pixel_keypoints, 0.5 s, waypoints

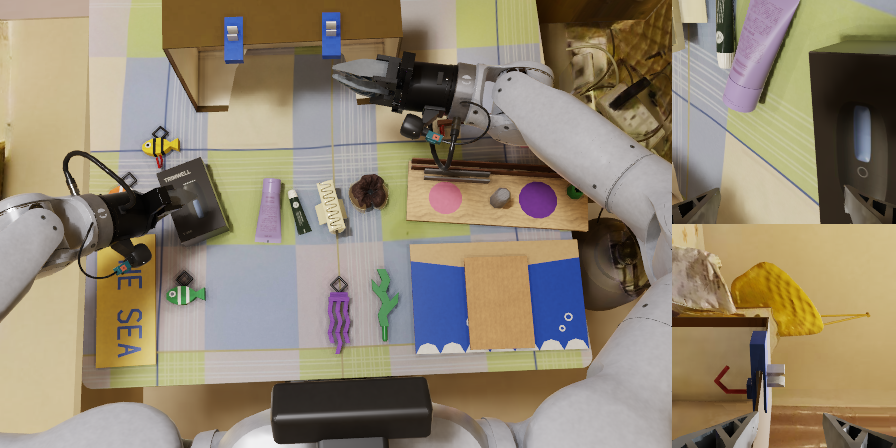R 7 -205 920, -98 -19 3, 1 -23 -97, 24. L -236 -39 1032, 58 -22 78, -71 33 62, 47. Camera 1116, 0 -22 -98

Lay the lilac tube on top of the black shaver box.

R592299500505287502505264497 L374420506387444513424437540
